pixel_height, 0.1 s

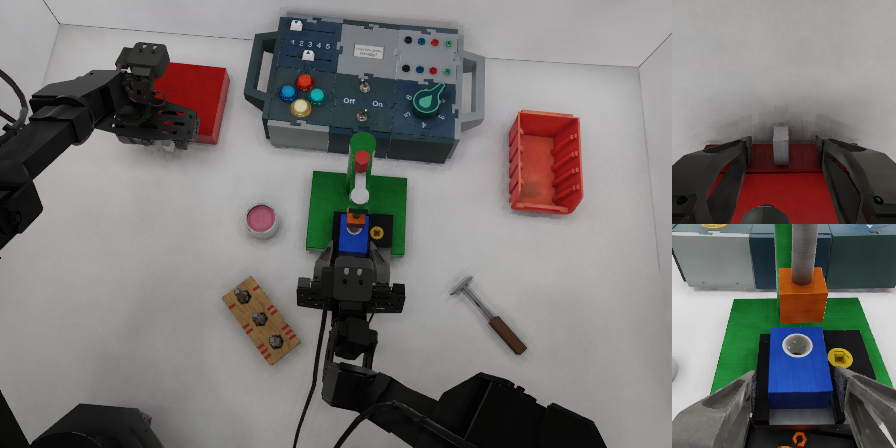R 34 712 176, 6 42 91, 100 -1 -7, 54. L -278 749 376, 1 99 14, -99 0 12, 57. Camera 774, 1 96 29, 100 -1 0

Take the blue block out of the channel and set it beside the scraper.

R353245058499502501501 L167141025500500500501
